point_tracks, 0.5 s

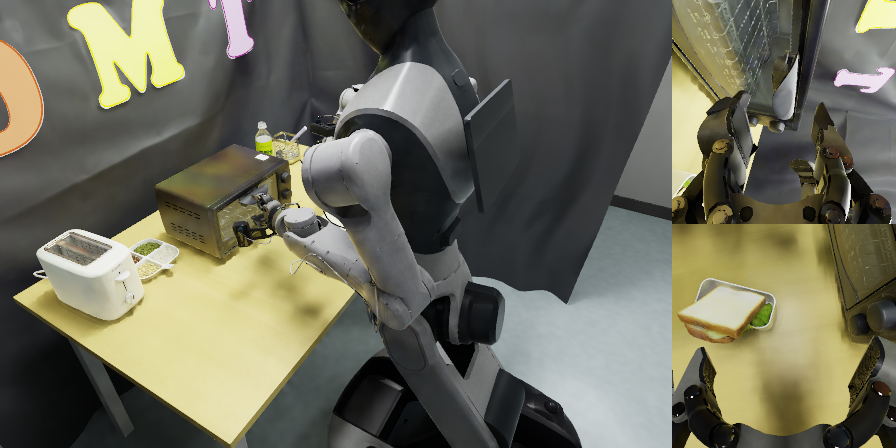R -50 -170 1391, -49 87 -7, -75 -38 54, 121. L -222 -54 1271, -59 -29 76, -19 -86 -48, 50. Camera 872, 0 -81 -58
0: (338.6, 136.6, 1.400)
1: (336.9, 176.7, 1.353)
2: (303.7, 162.7, 1.428)
10: (278.6, 216.7, 1.180)
11: (254.6, 194.0, 1.254)
12: (261.4, 215.7, 1.288)

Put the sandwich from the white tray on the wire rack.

0: (339.0, 136.4, 1.401)
1: (337.5, 176.7, 1.355)
2: (304.3, 162.7, 1.430)
10: (278.7, 216.0, 1.186)
11: (254.9, 193.4, 1.260)
12: (261.5, 214.9, 1.294)
